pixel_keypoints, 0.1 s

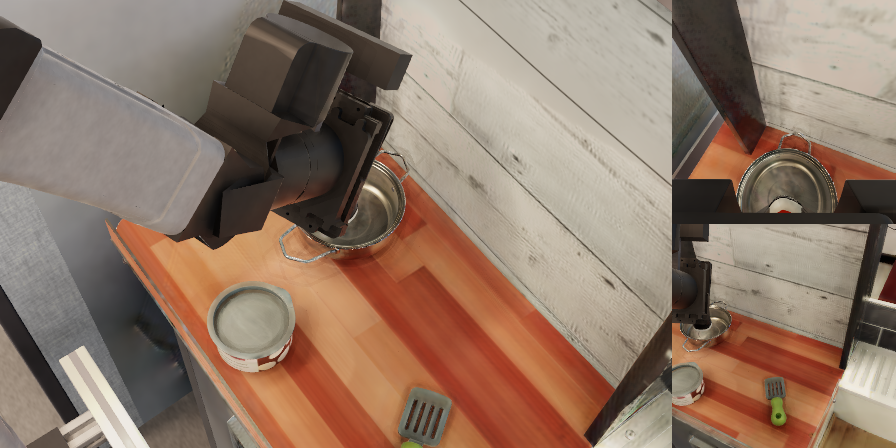R -2 -22 759, 39 -15 91, 84 45 -29, 22. Camera 674, 0 -55 -83

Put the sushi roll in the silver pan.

R442461503503415494522432502
